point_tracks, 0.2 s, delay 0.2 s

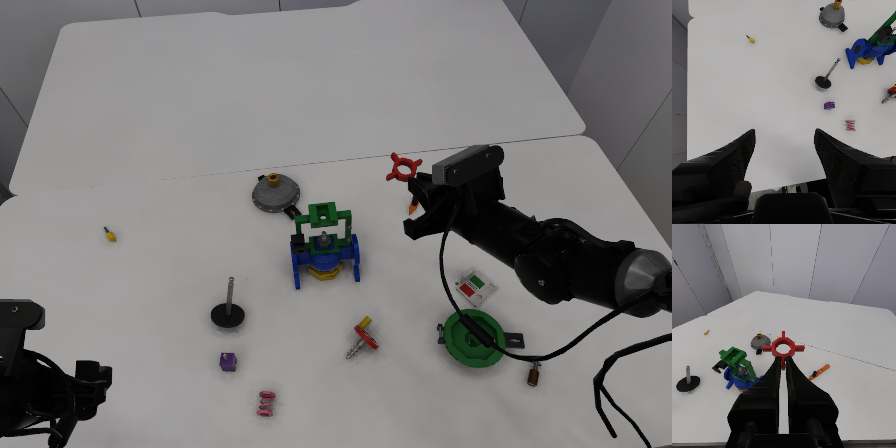R 112 -55 636, -51 -43 75, 84 -43 33, 4. L -295 169 517, 0 13 99, 100 0 -1, 72. Camera 688, 0 -60 -80
0: (485.0, 221.7, 0.547)
1: (412.0, 187.2, 0.632)
2: (426.0, 180.1, 0.640)
10: (-13.2, 405.4, 0.398)
11: (109.5, 377.8, 0.517)
12: (25.8, 377.4, 0.518)

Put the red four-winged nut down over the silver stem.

0: (470.5, 254.8, 0.531)
1: (393.5, 223.6, 0.617)
2: (404.7, 216.4, 0.625)
10: (-13.5, 405.3, 0.398)
11: (109.8, 377.8, 0.517)
12: (25.6, 377.4, 0.518)
